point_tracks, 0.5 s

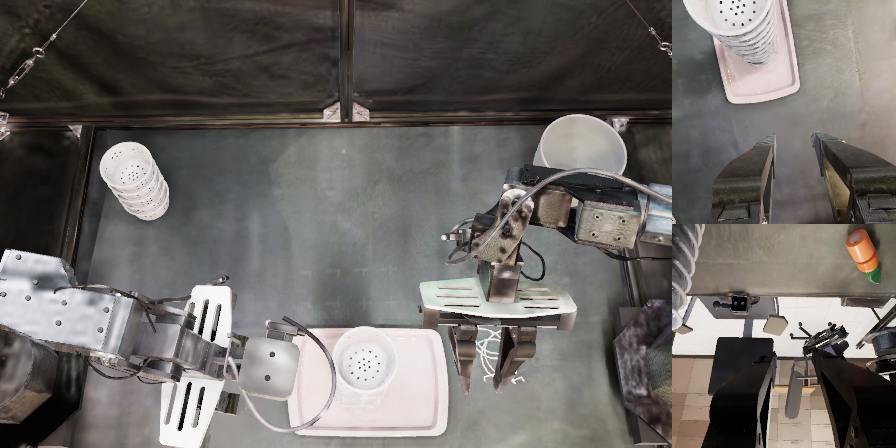R 155 166 699, -5 89 45, 100 4 3, 26. L -99 171 709, 35 42 84, -14 91 -40, 28. Camera 955, -1 -40 -92
0: (501.6, 285.3, 0.644)
1: (461.4, 380.9, 0.698)
2: (504.4, 382.3, 0.700)
10: (182.4, 355.4, 0.608)
11: (239.5, 406.7, 0.699)
12: (248.1, 361.6, 0.718)

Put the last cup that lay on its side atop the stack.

0: (506.8, 286.3, 0.654)
1: (466.4, 380.8, 0.708)
2: (511.4, 382.3, 0.708)
10: (182.7, 355.4, 0.608)
11: (239.4, 406.7, 0.699)
12: (248.1, 361.5, 0.718)
